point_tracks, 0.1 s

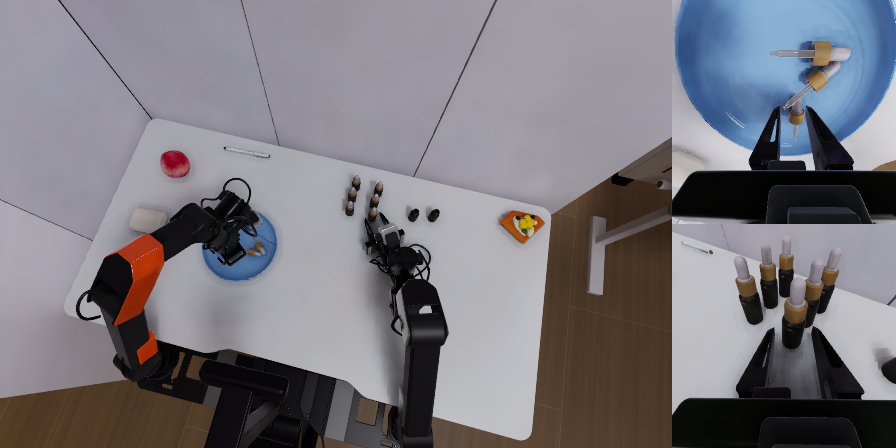R 102 -13 1051, -34 -81 48, 94 -34 10, 40. L -261 65 1013, 5 27 96, 60 76 -24, 27. Camera 1021, 0 -31 -95
0: (392.4, 256.9, 0.993)
1: (363.7, 222.8, 1.048)
2: (384.2, 215.4, 1.054)
10: (220.2, 238.3, 0.897)
11: (240.4, 256.2, 1.007)
12: (230.7, 242.2, 1.018)

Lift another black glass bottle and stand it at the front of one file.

0: (405.2, 268.4, 0.969)
1: (374.2, 234.3, 1.026)
2: (395.2, 226.1, 1.033)
10: (222.7, 240.7, 0.914)
11: (241.9, 258.3, 1.023)
12: (232.5, 244.3, 1.035)
